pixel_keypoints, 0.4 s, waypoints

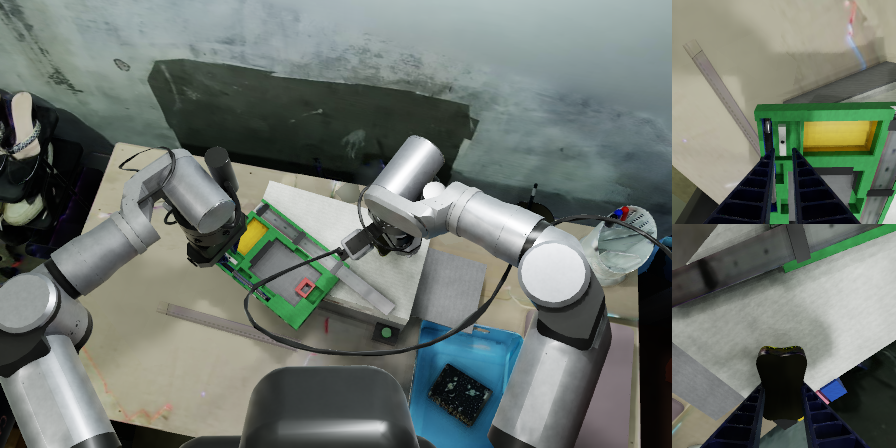R 107 27 1108, -1 36 93, -54 -79 30, 33. L -204 58 1102, -1 36 93, 63 -72 29, 18. Camera 1221, 2 -36 -93

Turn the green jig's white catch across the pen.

R563486500558527504553515496 L384517516398542512391555516
